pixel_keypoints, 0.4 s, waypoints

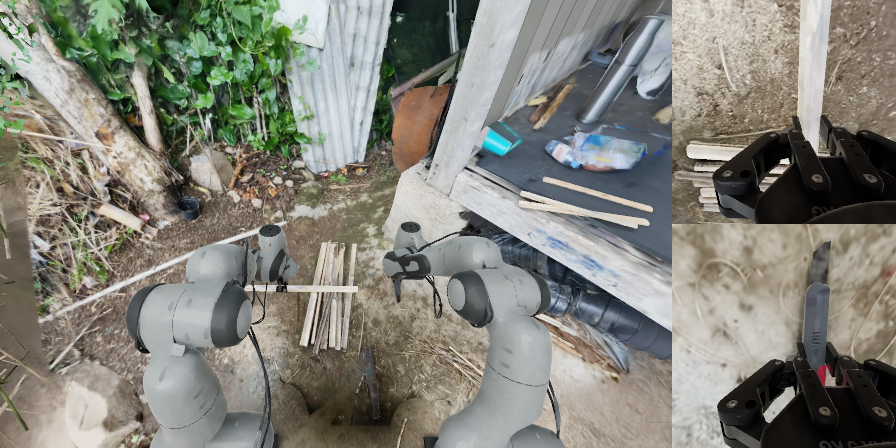R 265 240 1304, 1 68 73, -100 -1 1, 25. L -203 252 1192, 1 68 73, 2 -73 68, 25. Camera 1141, -1 -68 -74

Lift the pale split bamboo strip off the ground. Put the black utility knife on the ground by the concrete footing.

R565558501570582500552582501 L445569500450591493449598507
